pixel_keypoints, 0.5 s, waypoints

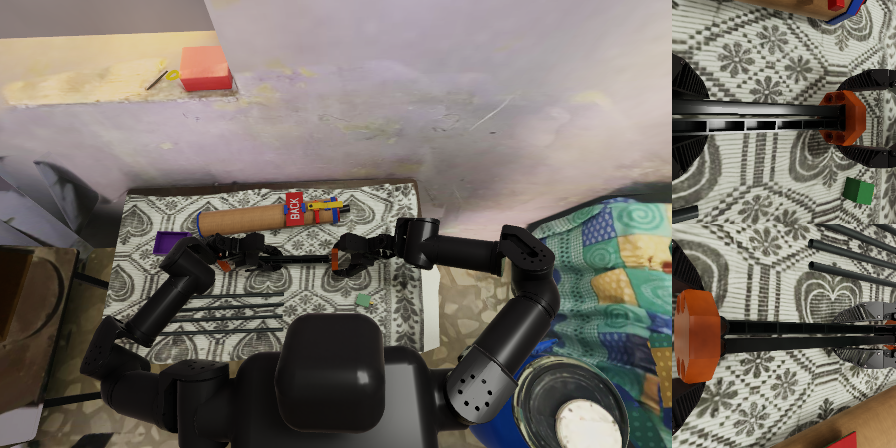R -1 117 1144, -67 27 69, -2 -93 35, 69. L -184 118 1142, 65 26 72, 2 94 -35, 30. Camera 1153, -1 -35 -94

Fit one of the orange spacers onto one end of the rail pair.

R524541500497571503498538498 L411544500442563503443548497
